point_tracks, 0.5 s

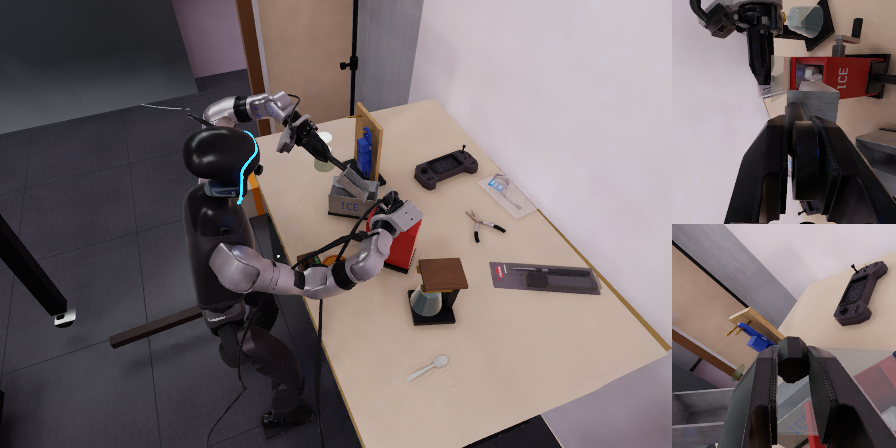R 140 -65 988, 32 -71 62, 67 64 38, 19. L -25 -164 994, 68 73 3, -46 40 79, 15. Camera 965, 0 -64 -77
0: (381.4, 233.3, 0.913)
1: (388.9, 192.0, 0.981)
2: (398.8, 202.6, 0.995)
10: (292.2, 120.3, 0.990)
11: (322.8, 160.4, 1.008)
12: (329.1, 152.9, 0.980)

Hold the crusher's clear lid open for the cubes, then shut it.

0: (364.4, 237.0, 0.948)
1: (373.4, 200.8, 1.025)
2: (385.8, 206.2, 1.023)
10: (289.3, 116.1, 0.989)
11: (320.7, 155.0, 0.998)
12: (324.3, 150.6, 0.982)
